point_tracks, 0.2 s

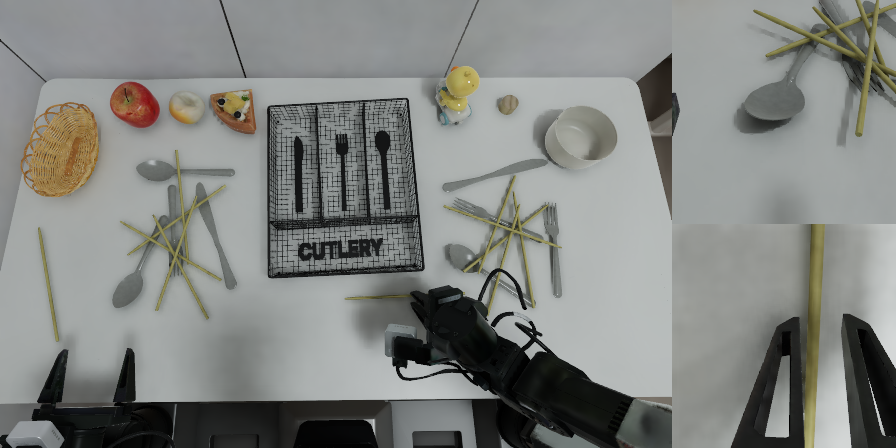R 133 128 668, -37 -28 88, -3 -95 -31, 14. L -340 189 570, -1 -92 38, 100 -4 -7, 92. Camera 699, 1 -27 -96
0: (463.6, 339.6, 0.562)
1: (416.0, 310.1, 0.673)
2: (416.6, 291.8, 0.662)
10: (75.6, 454.7, 0.524)
11: (133.6, 357.0, 0.566)
12: (58.2, 358.4, 0.574)

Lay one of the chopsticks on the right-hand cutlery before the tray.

0: (470.5, 333.3, 0.529)
1: (418.7, 307.5, 0.641)
2: (419.2, 287.9, 0.632)
